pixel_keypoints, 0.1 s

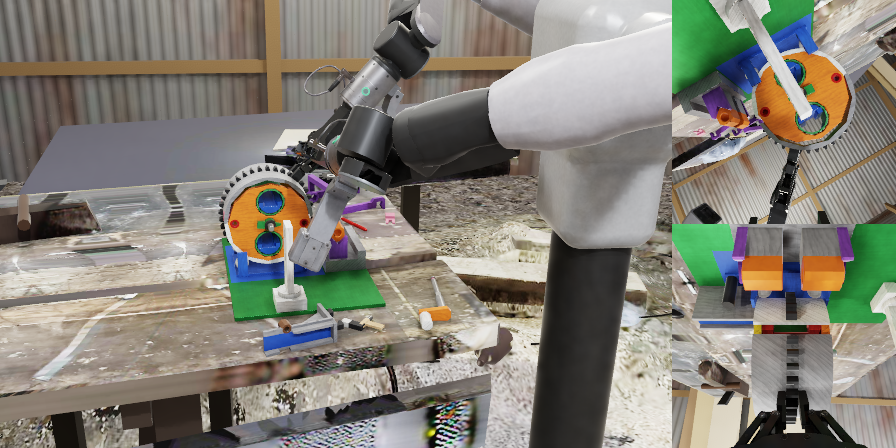R -63 -84 1235, -67 73 15, 20 37 -91, 11. L -15 -92 1115, -20 -5 98, -90 -39 -21, 57. Camera 531, 0 -93 -36

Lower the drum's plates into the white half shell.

R508341500460423497462428505 L507403500468392501512422500
